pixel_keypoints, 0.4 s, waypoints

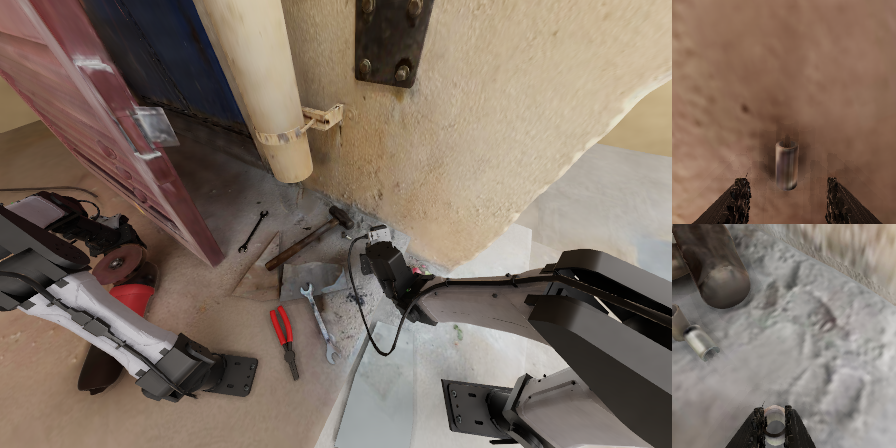R 105 69 584, -15 -37 92, 98 -19 8, 12. L -668 85 631, -4 46 89, 83 -48 29, 37. Camera 849, -5 -58 -81

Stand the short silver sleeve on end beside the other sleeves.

R546569531529538528535536526 L270519530317533526296548522
